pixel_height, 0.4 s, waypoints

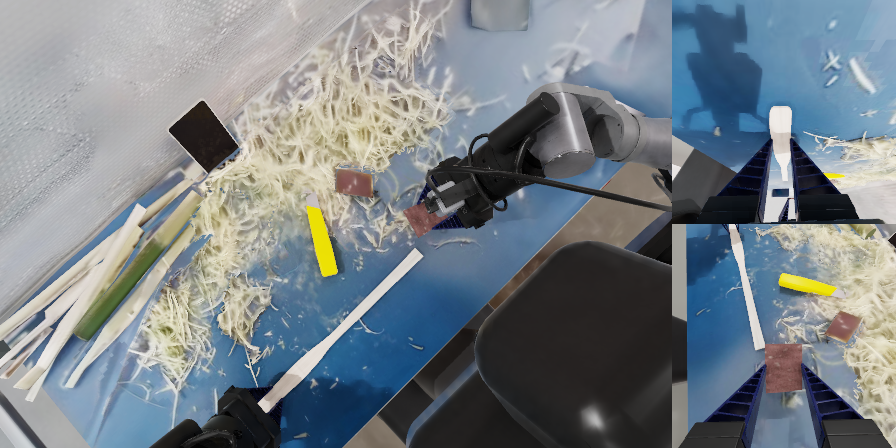R 157 911 178, -53 79 -30, -49 0 87, 51. L -122 966 -144, 28 93 26, -68 0 73, 26. Camera 979, -1 98 17, 100 1 0

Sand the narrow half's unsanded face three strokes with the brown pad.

R388263062500484500459 L273397012501500501474
